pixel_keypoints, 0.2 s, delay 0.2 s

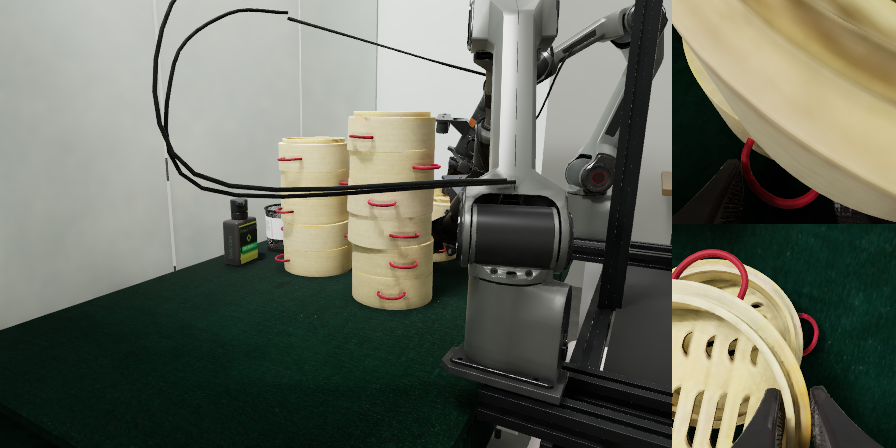R 239 -77 1043, -37 83 42, 26 -34 90, 14. L 201 49 955, -23 52 82, 95 -5 29, 42. Camera 289, 0 -98 -22

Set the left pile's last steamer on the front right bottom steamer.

R638373499608450505609447493 L630488500608537493598538506
